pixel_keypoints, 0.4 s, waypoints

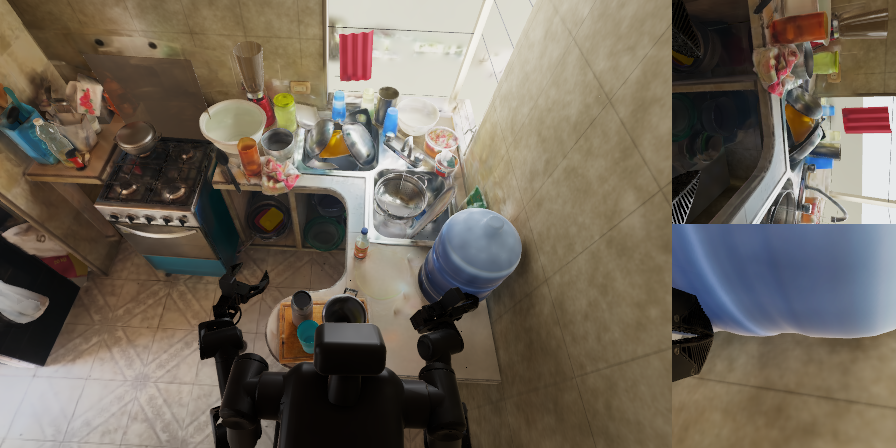R 487 264 1231, 85 -12 51, 41 76 -51, 0. L -301 151 1340, 30 -62 73, 95 27 -16, 95. Camera 1383, 2 -54 -84

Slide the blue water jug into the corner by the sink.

R615613504635597505639604505
